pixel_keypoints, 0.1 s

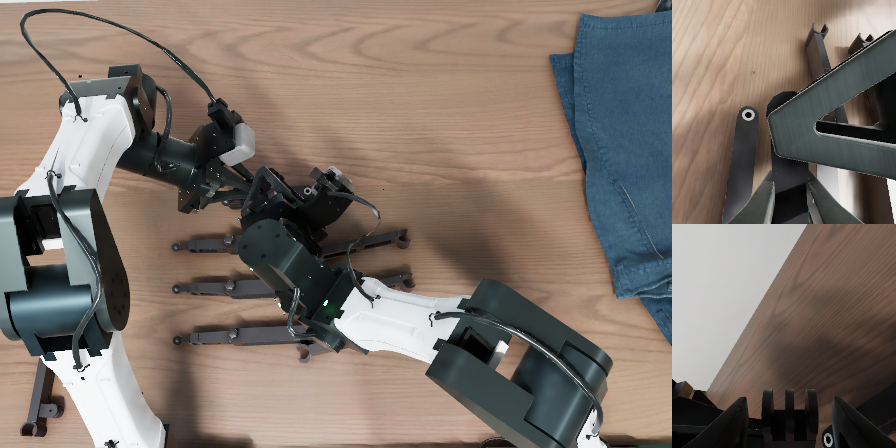R -84 -55 854, -26 -74 62, 54 42 73, 39. L -115 -49 868, 80 26 54, 10 84 -54, 13. Camera 907, -2 -34 -94

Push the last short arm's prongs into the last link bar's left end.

R457550483422427482452460487 L331404500415455503414435497
